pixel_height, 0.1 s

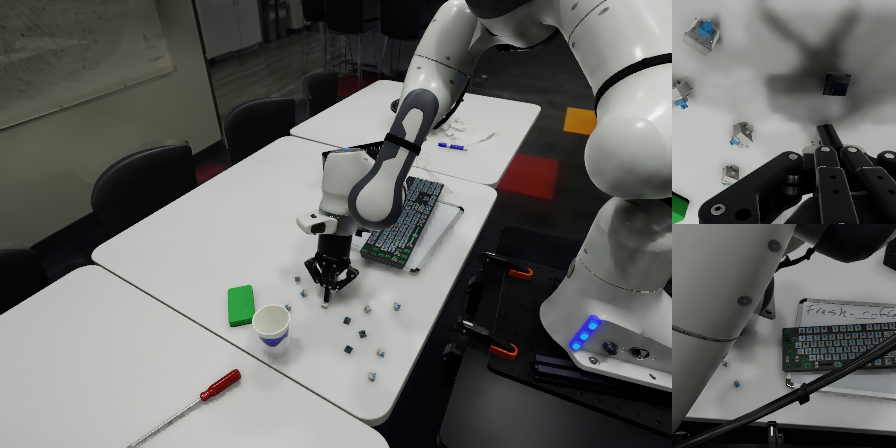R -32 671 604, -13 94 -32, 92 0 -38, 2. Camera 689, -1 60 80, 100 2 0

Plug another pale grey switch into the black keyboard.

R328291038500500500498
